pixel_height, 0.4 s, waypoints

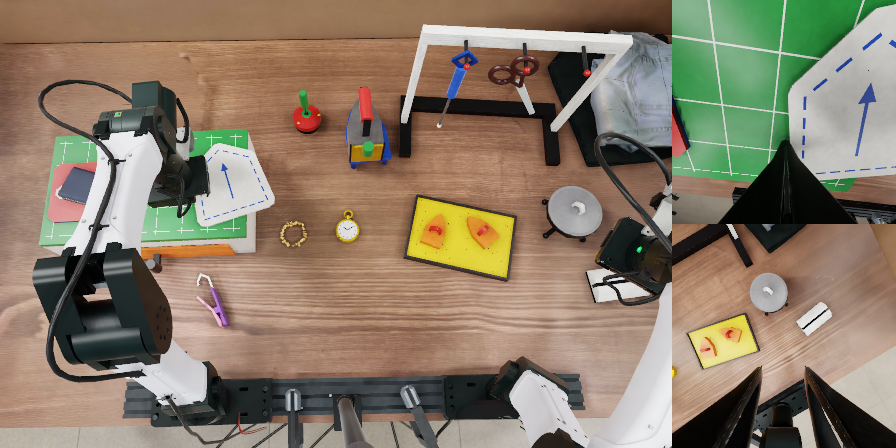R 406 663 174, 19 94 28, 85 -1 -53, 42. L -258 781 310, -2 100 3, 98 1 18, 0. Camera 903, 0 95 32, 100 0 0

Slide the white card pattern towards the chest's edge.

R622256240500500500501 L191197124500500499500
